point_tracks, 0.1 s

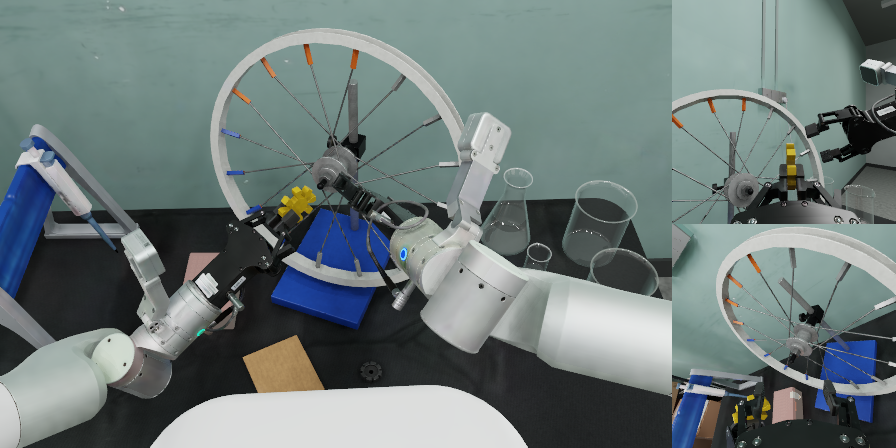R 38 -35 799, -31 -39 87, 79 40 47, 65. L -62 -9 814, 70 -71 7, 62 56 -55, 9. Camera 890, -3 -67 -74
0: (408.8, 235.8, 0.695)
1: (340.0, 179.8, 0.779)
2: (394.6, 209.5, 0.819)
10: (214.7, 286.6, 0.806)
11: (292.1, 223.1, 0.806)
12: (278.5, 209.9, 0.822)

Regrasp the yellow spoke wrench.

0: (406.6, 254.6, 0.701)
1: (333.5, 191.3, 0.774)
2: (381.3, 224.8, 0.823)
10: (214.2, 287.4, 0.807)
11: (289.4, 222.0, 0.810)
12: (280.0, 212.9, 0.821)
